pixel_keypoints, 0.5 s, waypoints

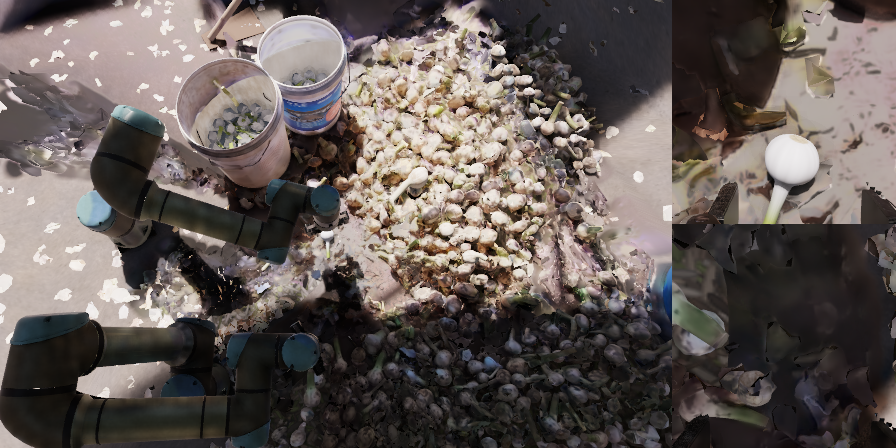R -73 348 1096, 0 27 96, -52 -82 23, 87. L -28 18 1281, 0 26 97, 94 -33 8, 70. Camera 1352, 0 -26 -96

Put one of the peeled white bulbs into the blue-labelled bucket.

R471686500483706501466660499 L491503566503510560479521561
